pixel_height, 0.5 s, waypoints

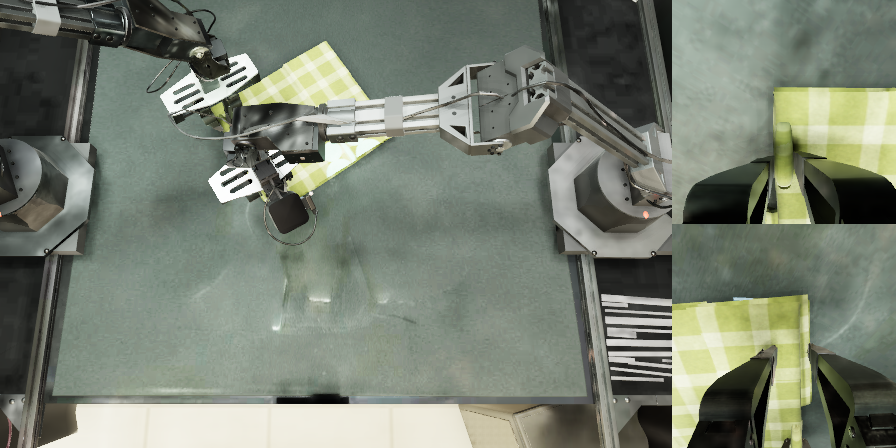R -112 834 304, 0 100 -1, -86 0 -51, 21. L -191 837 422, 0 100 0, 85 0 53, 12. Camera 862, 0 96 28, 100 0 0

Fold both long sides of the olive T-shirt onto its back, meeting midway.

R266185032500500501501 L224121026500500500488
